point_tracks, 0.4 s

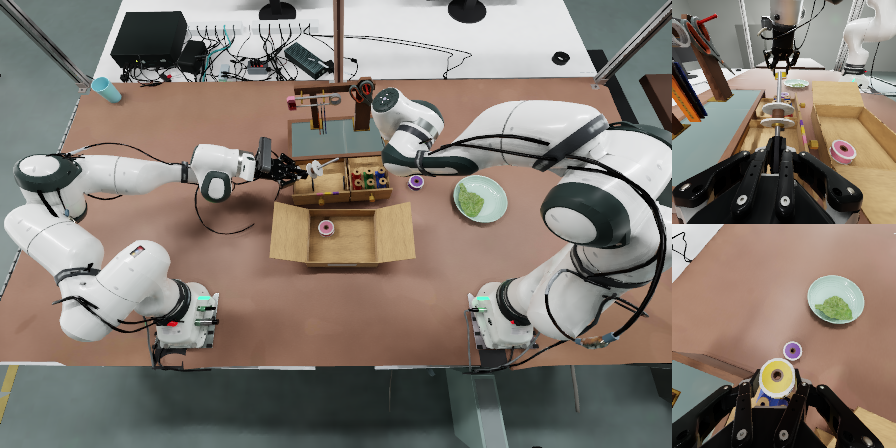R 247 -225 1020, 37 21 90, 39 85 -36, 57. L -116 -175 1037, 91 9 41, 7 93 -36, 18. Camera 1027, -1 -37 -93
0: (400.8, 143.8, 0.912)
1: (401.7, 151.3, 1.034)
2: (412.2, 168.2, 1.006)
10: (269.5, 169.0, 0.987)
11: (303.5, 179.3, 1.030)
12: (303.2, 170.1, 1.043)

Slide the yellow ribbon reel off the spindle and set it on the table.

0: (401.7, 144.3, 0.977)
1: (409.9, 148.7, 1.084)
2: (415.7, 155.9, 1.072)
10: (269.7, 169.0, 0.987)
11: (303.6, 177.2, 1.033)
12: (303.4, 172.3, 1.040)
